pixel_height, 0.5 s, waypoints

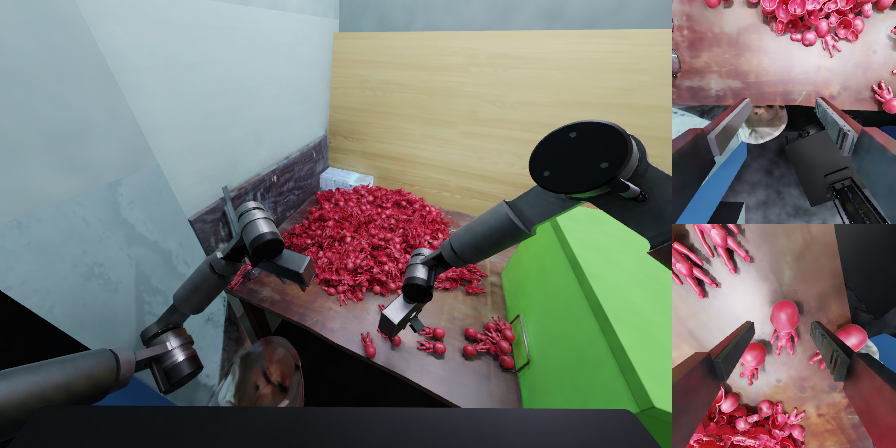R 180 659 320, 0 100 0, -76 0 -65, 49. L -119 540 396, 10 97 23, 92 0 -39, 57. Base. Camera 720, 0 63 78, 100 0 0

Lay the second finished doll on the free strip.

R396340022501501500501 L294285180500500500499
